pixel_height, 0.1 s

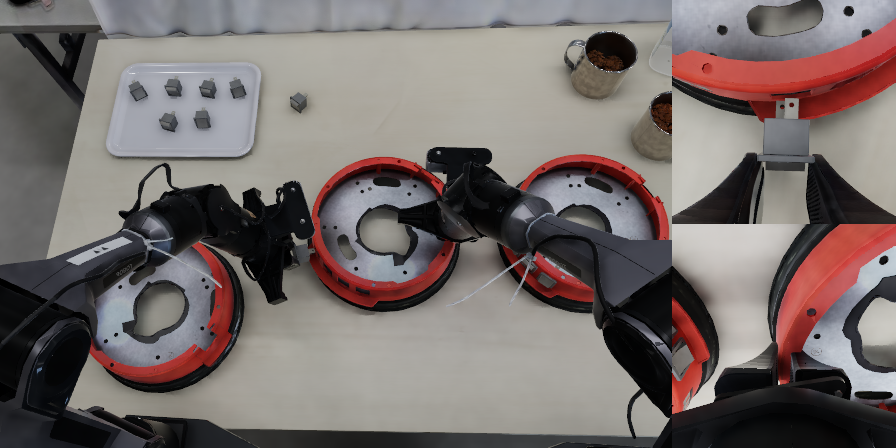R 122 790 323, 4 97 25, -100 2 9, 8. L -120 785 281, 32 94 11, 26 2 -97, 24. Camera 853, -6 92 39, 100 7 0

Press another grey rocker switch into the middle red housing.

R455229053498502499492 L291254069499500500494
